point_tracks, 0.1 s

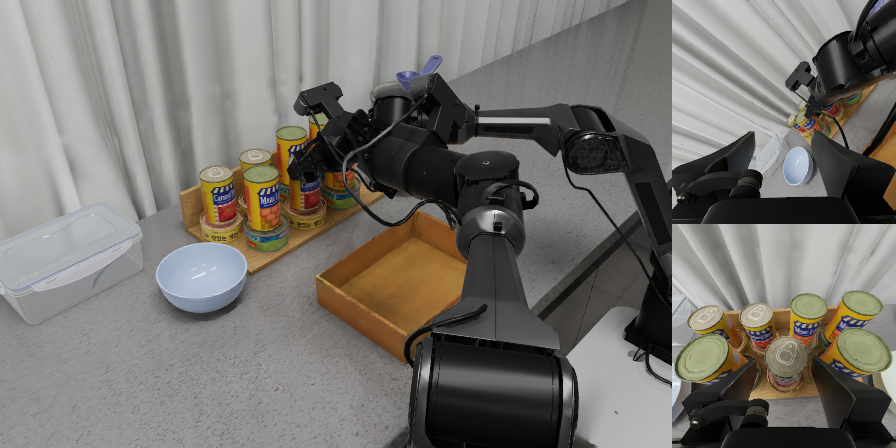R -45 -100 1024, -56 17 81, 71 -40 58, 66. L 16 -97 756, -58 -30 76, 60 48 65, 67. Camera 623, 0 -82 -57
0: (351.2, 144.5, 0.927)
1: (289.5, 173.2, 0.999)
2: (327.7, 155.6, 1.049)
10: (414.9, 167.8, 0.666)
11: (368.9, 164.1, 0.785)
12: (327.8, 124.6, 0.728)

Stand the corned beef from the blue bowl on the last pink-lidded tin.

0: (372.7, 138.8, 0.907)
1: (308.9, 169.4, 0.980)
2: (347.5, 151.0, 1.030)
10: (414.9, 167.7, 0.666)
11: (369.2, 164.3, 0.785)
12: (327.6, 124.4, 0.728)
